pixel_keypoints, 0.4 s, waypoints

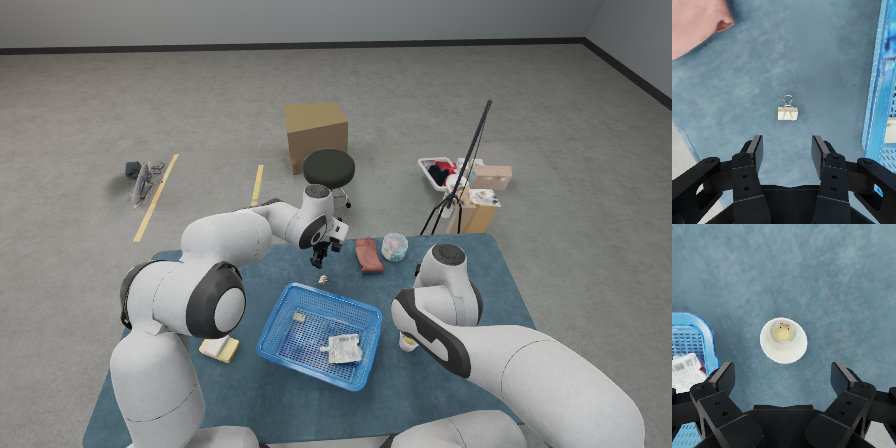R 237 274 931, 0 65 76, 95 25 -21, 85. L -50 122 1124, 0 65 76, -30 73 -62, 44. Camera 1082, 0 -64 -77

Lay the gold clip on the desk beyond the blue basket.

R590612500562632501601650499 L484517487480567476490531499
